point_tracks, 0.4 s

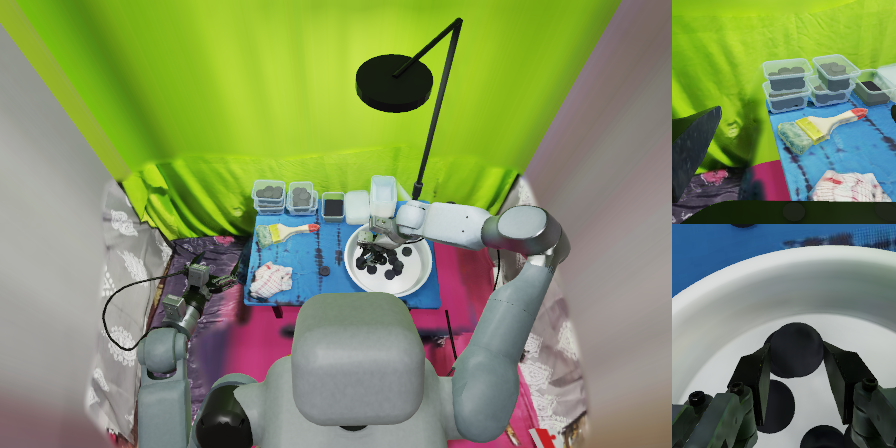R 85 121 1332, -43 46 78, 8 -84 54, 34. L -309 86 1098, 24 -65 72, 97 21 -14, 101. Camera 1216, -1 -54 -84
0: (380.5, 245.5, 1.239)
1: (361.5, 268.1, 1.317)
2: (362.2, 253.6, 1.346)
10: (201.6, 289.3, 1.012)
11: (243.6, 260.3, 1.090)
12: (202.2, 250.7, 1.106)

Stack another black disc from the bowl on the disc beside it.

0: (382.0, 240.8, 1.215)
1: (362.6, 262.9, 1.296)
2: (363.3, 250.5, 1.321)
